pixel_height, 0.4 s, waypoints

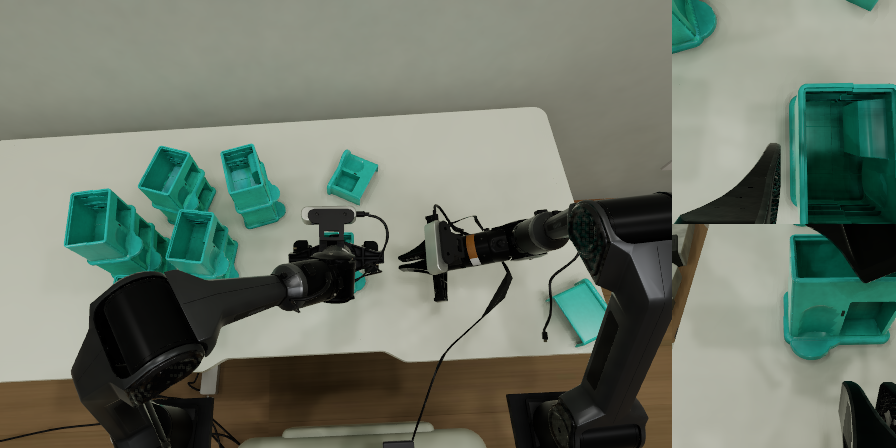R 104 770 255, -85 52 -1, -1 0 100, 12. L -27 740 269, -1 88 48, 100 1 1, 93. Camera 852, -4 91 40, 100 4 0

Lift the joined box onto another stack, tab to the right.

R405263082500500500501 L338260067501500499501
